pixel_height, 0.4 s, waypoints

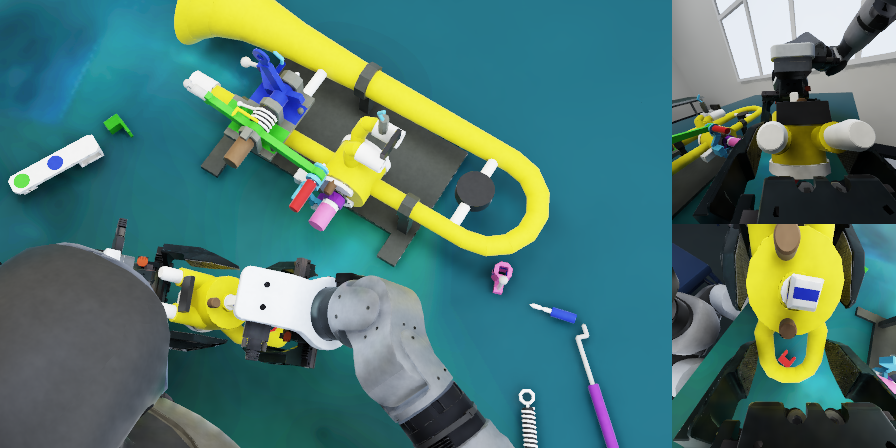R -79 849 230, -69 70 21, 17 -12 98, 67. L -111 805 228, 98 -9 -15, -14 11 -98, 67. Camera 949, 0 93 36, 100 0 0

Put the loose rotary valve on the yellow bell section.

R258314100500500500481 L223304144500500500466
